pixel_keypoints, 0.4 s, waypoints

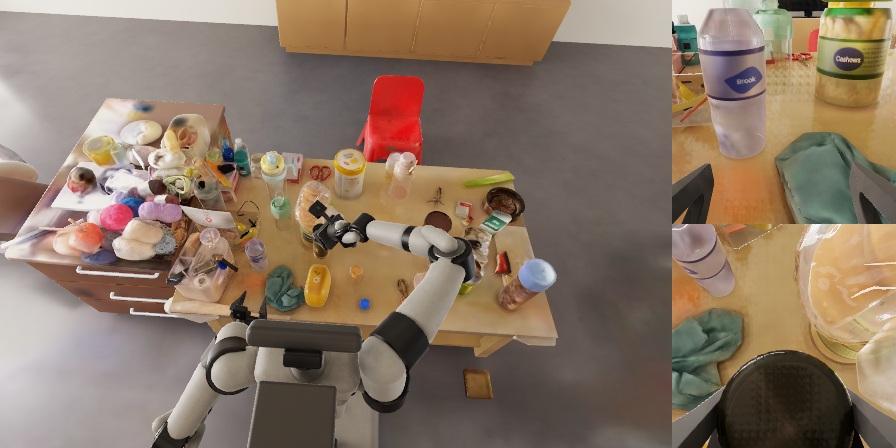R -51 32 1172, -53 10 84, 61 -64 46, 53. L -279 251 1238, 22 -81 54, 97 20 -11, 72. Camera 1263, 2 -56 -83

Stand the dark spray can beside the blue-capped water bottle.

R494513493472522503479512486 L407658500431612501409605500
